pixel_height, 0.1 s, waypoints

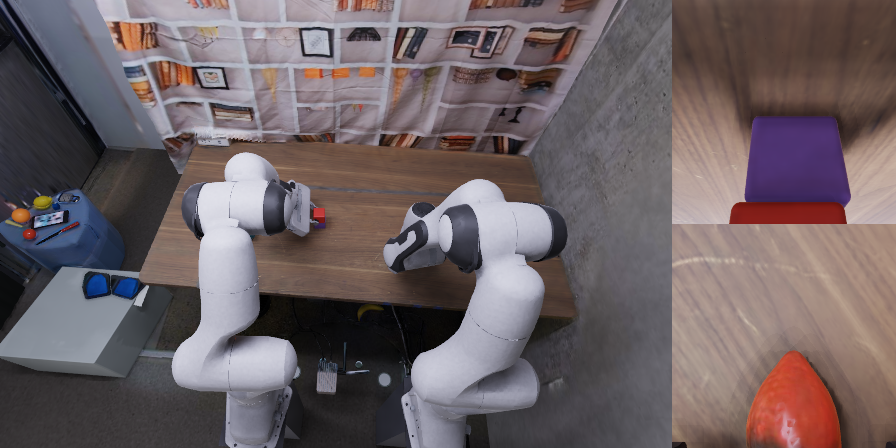R 265 1101 607, 0 100 1, 62 -1 79, 77. L -54 1076 761, 78 62 2, -2 0 100, 41. Camera 1137, 2 83 56, 100 -2 0

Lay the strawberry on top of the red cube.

R403256018499500500501 L316217044500501500489
